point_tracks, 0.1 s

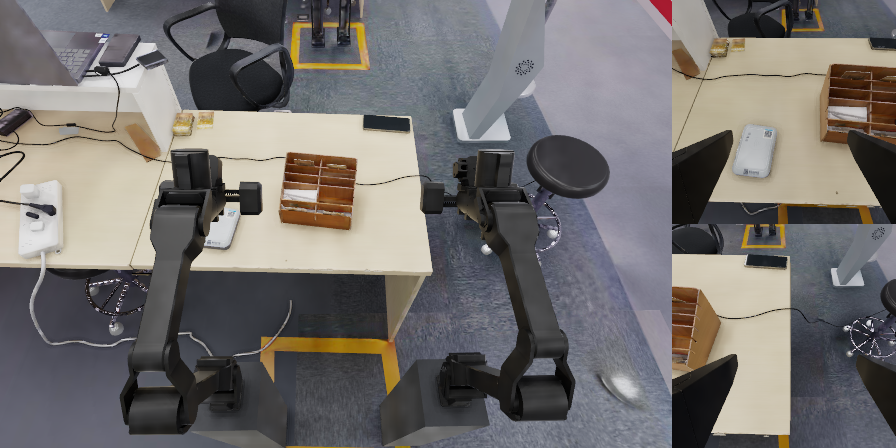R 261 -69 828, -2 -27 96, 100 1 2, 86. L -238 -70 799, -4 -30 95, 100 1 5, 86. Camera 920, 3 -54 -84
0: (477.9, 204.2, 0.712)
1: (432.6, 191.6, 0.826)
2: (481.4, 192.1, 0.829)
10: (205.0, 204.9, 0.685)
11: (247.2, 190.8, 0.802)
12: (195.6, 189.8, 0.797)

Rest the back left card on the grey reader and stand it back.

10: (208.8, 205.0, 0.691)
11: (247.5, 190.1, 0.807)
12: (202.4, 189.2, 0.803)
